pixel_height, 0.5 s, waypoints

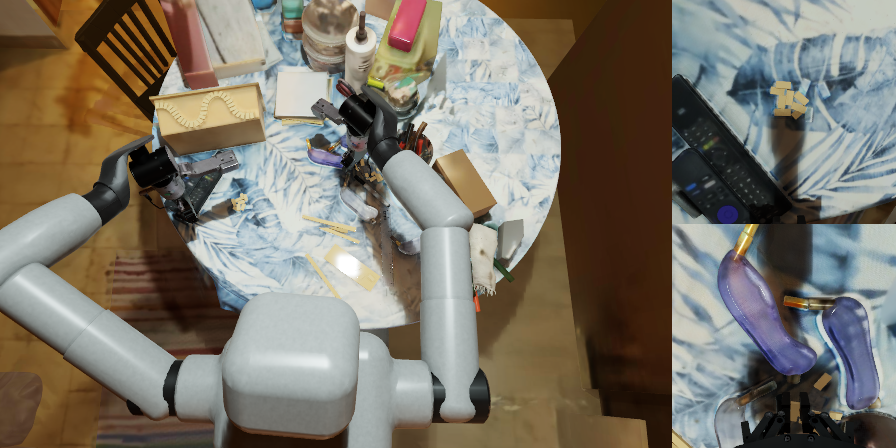R 51 1134 519, -1 100 2, 71 0 70, 9. L -366 1091 376, 0 100 0, 45 0 -90, 16. Camera 1177, 0 96 29, 100 0 0

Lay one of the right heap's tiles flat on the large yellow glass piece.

R330191043504471503494 L191208086500500500499
